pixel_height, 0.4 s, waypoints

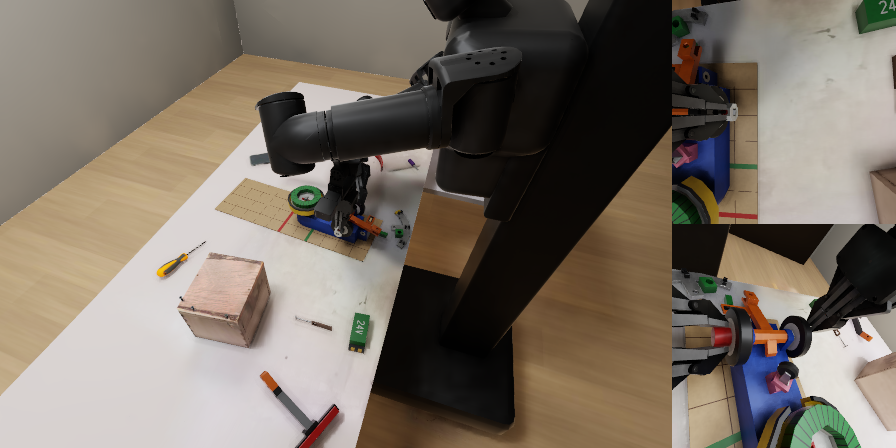R 72 773 834, 4 61 -79, -79 50 36, 23. L 13 734 696, -4 100 1, -91 -4 41, 6. Camera 851, 0 73 68, 100 0 0

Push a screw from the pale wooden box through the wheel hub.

R357200078500500500477 L340224111500500500494
